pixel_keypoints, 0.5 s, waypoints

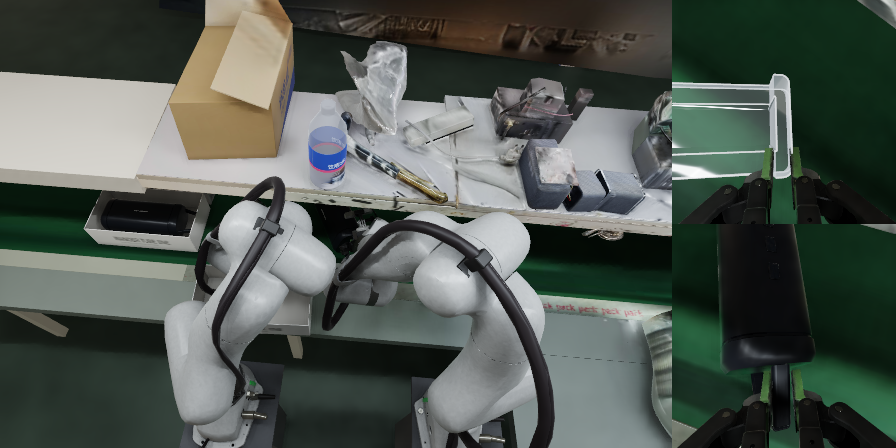R 64 58 1297, -17 -6 98, 96 -25 15, 21. L -240 28 1371, -18 -5 98, 84 -53 12, 18. Camera 1225, 1 -52 -85

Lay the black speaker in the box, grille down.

R538529514523528514538524513 L432516453432514456426516456
